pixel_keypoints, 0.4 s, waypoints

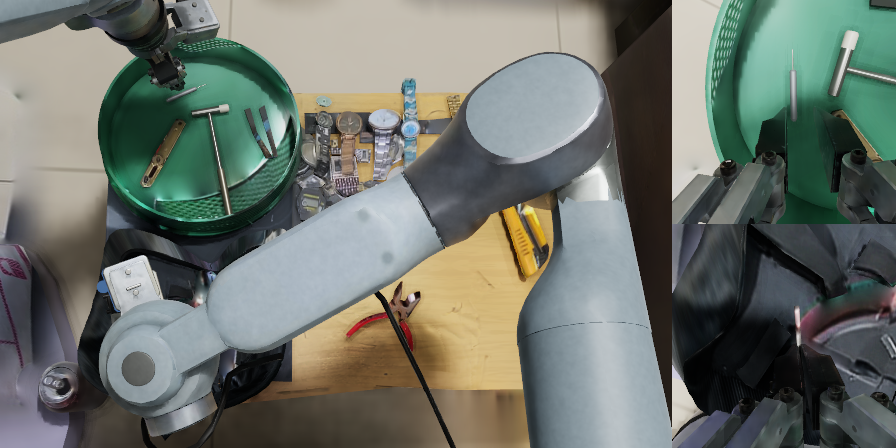R -222 147 860, -26 13 96, 90 -32 29, 4. L -207 -186 906, 2 17 98, 45 88 -17, 18. Camera 914, 9 -24 -97

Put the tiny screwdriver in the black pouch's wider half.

R323684501308687499336670503 L316230513348304512338273511
